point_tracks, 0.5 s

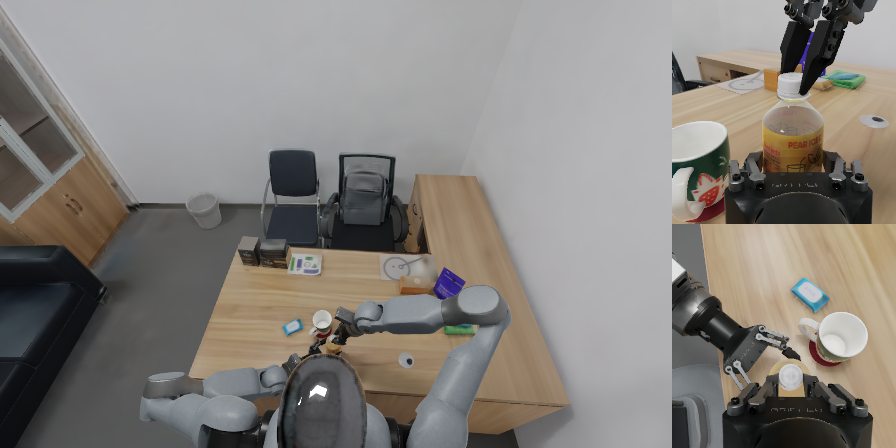R -10 459 1171, -40 52 75, 32 -69 65, 28. L -1 518 1245, 76 -18 63, 60 58 -56, 68. Camera 1346, -1 -69 -73
0: (346.3, 331.0, 1.081)
1: (331.5, 344.0, 1.156)
2: (335.4, 332.7, 1.187)
10: (313.0, 358.6, 1.169)
11: (341.9, 354.0, 1.221)
12: (329.7, 337.3, 1.269)

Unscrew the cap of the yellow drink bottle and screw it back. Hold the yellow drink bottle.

0: (346.8, 323.2, 1.100)
1: (334.5, 340.3, 1.164)
2: (333.4, 335.3, 1.178)
10: (313.3, 358.8, 1.169)
11: (339.3, 350.2, 1.231)
12: (332.7, 341.2, 1.257)
